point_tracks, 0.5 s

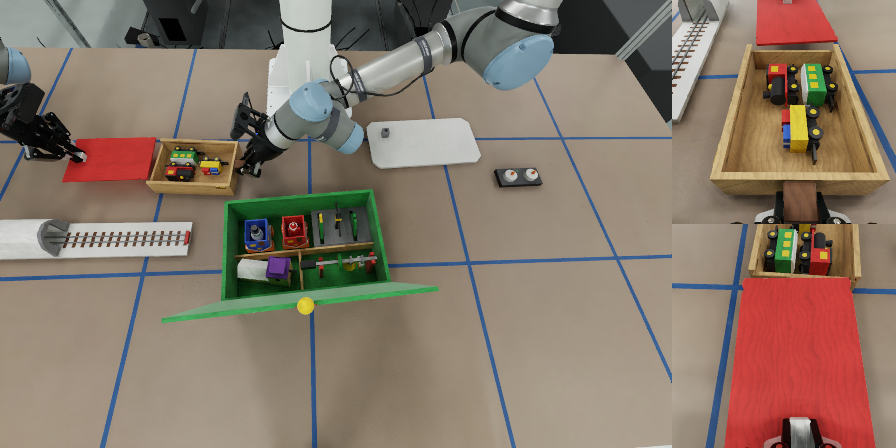R -656 -174 747, 29 37 88, 8 91 -41, 19. L -251 -154 795, -68 29 67, 2 -91 41, 27. Camera 707, 5 -42 -91
0: (17.6, 123.1, 0.642)
1: (78.7, 149.0, 0.755)
2: (74.3, 161.4, 0.739)
10: (265.9, 145.6, 0.714)
11: (243.9, 159.4, 0.805)
12: (241.3, 174.0, 0.785)

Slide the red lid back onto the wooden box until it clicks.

0: (20.8, 122.9, 0.641)
1: (80.4, 151.8, 0.751)
2: (78.1, 158.3, 0.742)
10: (265.8, 145.5, 0.714)
11: (243.2, 163.5, 0.799)
12: (242.1, 169.7, 0.791)
